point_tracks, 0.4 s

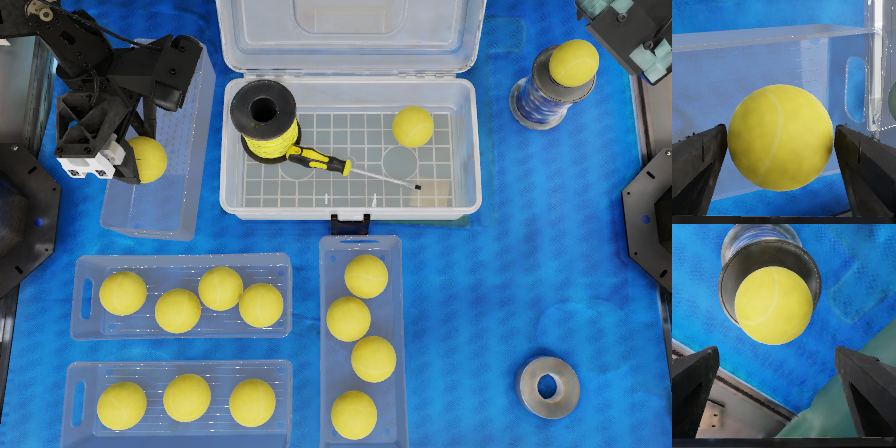R 293 -204 554, -10 10 99, -69 -72 0, 61. L -229 -79 602, 13 52 84, -11 85 -51, 53. Camera 678, 0 -20 -98
0: (695.5, -30.8, 0.436)
1: (633.3, 62.0, 0.554)
2: (581.1, 7.8, 0.554)
10: (85.7, 79.5, 0.501)
11: (131.1, 182.2, 0.584)
12: (149.8, 133.7, 0.621)

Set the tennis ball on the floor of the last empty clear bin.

0: (694.5, -28.3, 0.438)
1: (635.4, 64.7, 0.556)
2: (581.9, 10.8, 0.558)
10: (83.6, 85.1, 0.506)
11: (127.0, 186.2, 0.588)
12: (144.9, 142.1, 0.624)
